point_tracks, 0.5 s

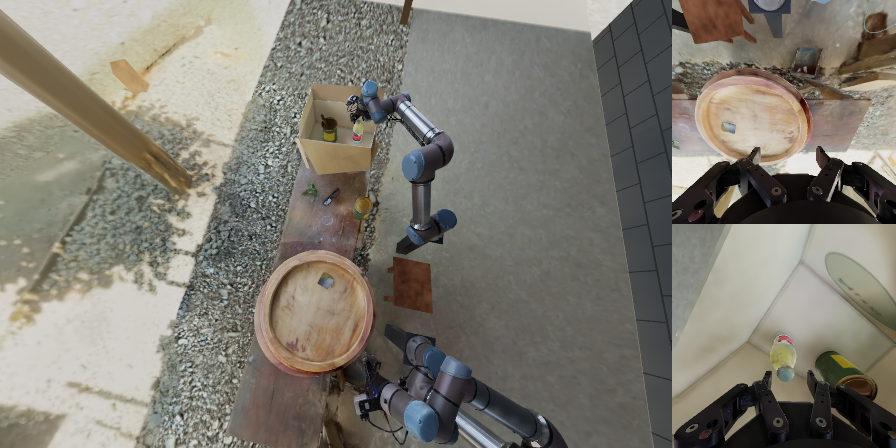R 141 -652 1431, -9 5 99, -93 35 -11, 59. L 80 553 844, -48 15 87, -21 93 -28, 87. Camera 1384, 0 -29 -96
0: (362.6, 109.6, 1.312)
1: (364.3, 118.2, 1.435)
2: (352.8, 121.9, 1.427)
10: (378.3, 388.6, 0.740)
11: (354.9, 389.8, 0.829)
12: (360.3, 357.4, 0.859)

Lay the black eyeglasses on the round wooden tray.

0: (356.9, 116.5, 1.195)
1: (357.3, 125.0, 1.320)
2: (347.0, 132.3, 1.306)
